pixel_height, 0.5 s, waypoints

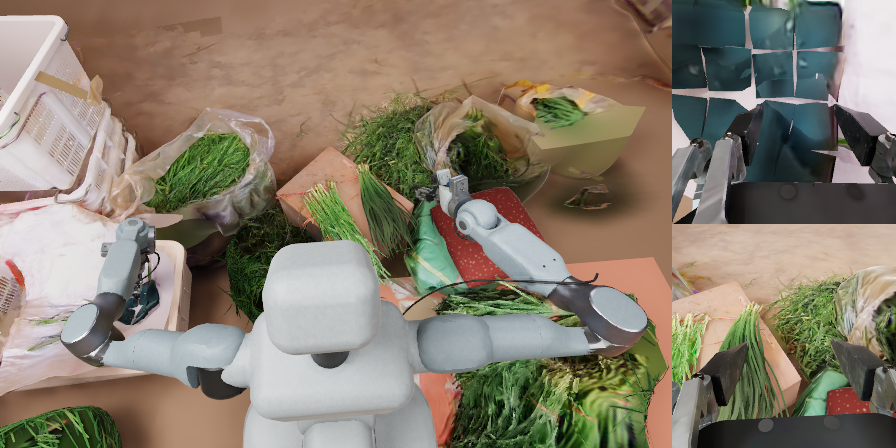R 270 995 717, -25 56 79, 95 -3 33, 74. L -724 1240 442, -33 91 -27, -25 19 95, 61. Camera 1505, -2 87 49, 100 2 0

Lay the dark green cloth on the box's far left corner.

R423186499496500504501 L140291256499501499462
